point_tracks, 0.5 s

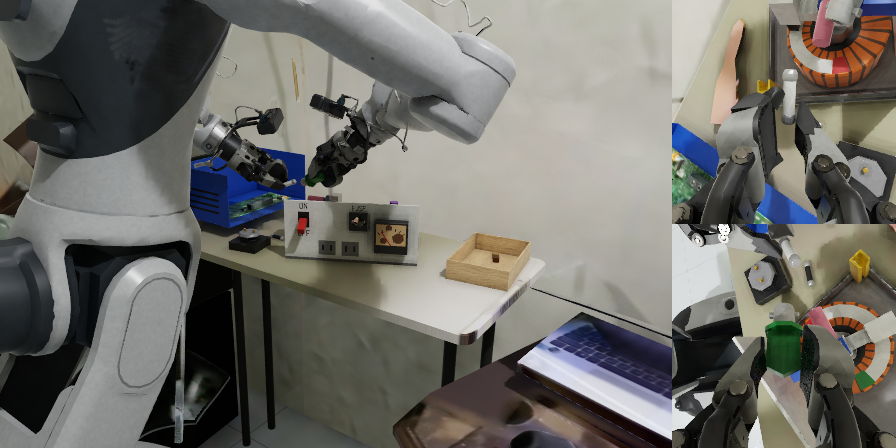R -38 -97 1170, -66 52 54, 70 16 70, 25. L -118 -86 1239, 79 55 26, -14 58 -80, 7. Camera 445, 0 -95 -32
0: (357.9, 139.4, 1.105)
1: (308.4, 172.9, 1.154)
2: (324.8, 177.9, 1.185)
10: (232.2, 149.8, 1.208)
11: (278.6, 186.5, 1.228)
12: (281.4, 179.6, 1.250)

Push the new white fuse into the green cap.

0: (357.9, 139.5, 1.105)
1: (313.1, 174.4, 1.163)
2: (320.3, 176.6, 1.177)
10: (234.2, 151.9, 1.219)
11: (280.3, 187.5, 1.222)
12: (284.5, 181.7, 1.235)
